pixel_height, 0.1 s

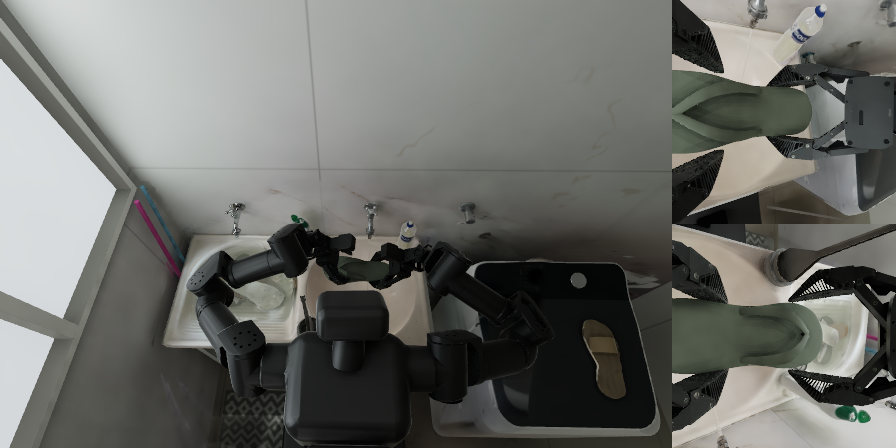R 107 1178 512, -64 76 13, 10 -9 99, 69. L 41 1151 516, 56 83 1, -10 8 -99, 88. Camera 1398, -1 86 52, 100 1 0

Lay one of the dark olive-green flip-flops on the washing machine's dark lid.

R370273219500500500460 L346265271500500500501
